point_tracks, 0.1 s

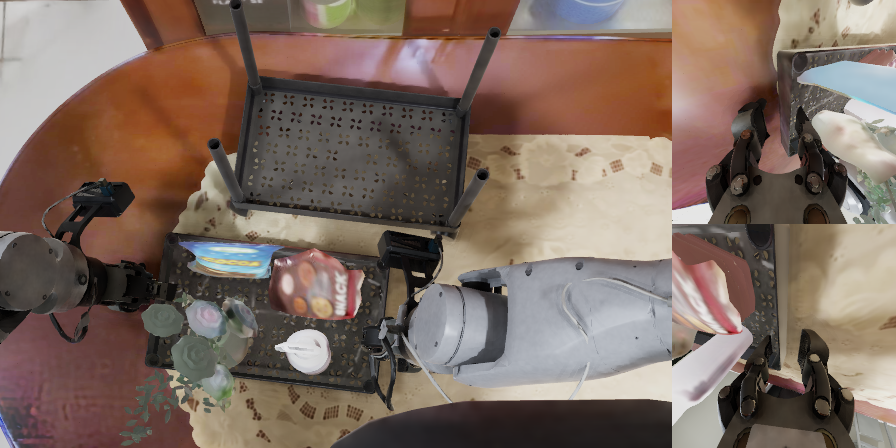R 59 149 1066, -31 18 93, 95 16 28, 37. L -225 82 1080, 46 14 87, 88 1 -47, 36. Camera 1094, 0 -21 -98
0: (423.8, 339.4, 0.954)
1: (362.5, 342.5, 1.058)
2: (405.6, 348.2, 1.074)
10: (85.5, 281.5, 0.975)
11: (172.5, 291.0, 1.067)
12: (137.0, 288.9, 1.093)

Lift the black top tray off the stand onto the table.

0: (428.1, 334.9, 0.932)
1: (364.1, 337.3, 1.036)
2: (408.0, 343.3, 1.053)
10: (74.9, 279.8, 0.957)
11: (165.0, 289.8, 1.048)
12: (128.8, 287.6, 1.075)
